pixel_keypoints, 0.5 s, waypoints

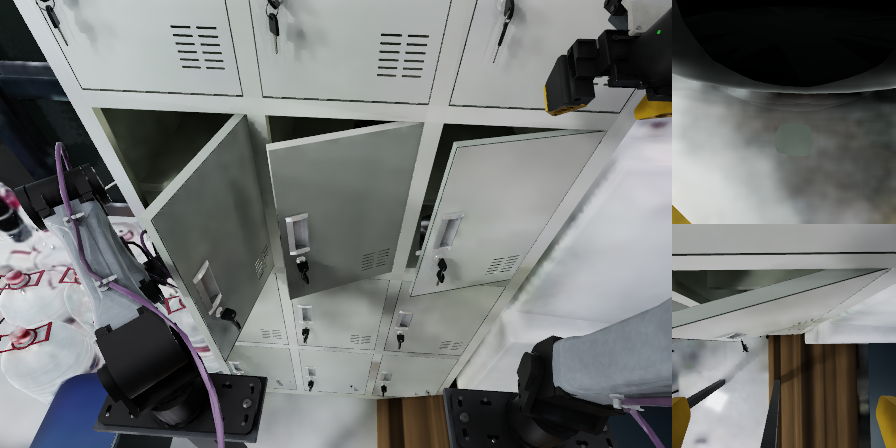R 321 -142 435, 3 25 97, 100 5 -4, 93. L -318 45 845, 60 -48 64, 79 48 -38, 81. Camera 525, 2 -68 -73

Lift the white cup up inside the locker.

R852213500 L293482265365453303337433303
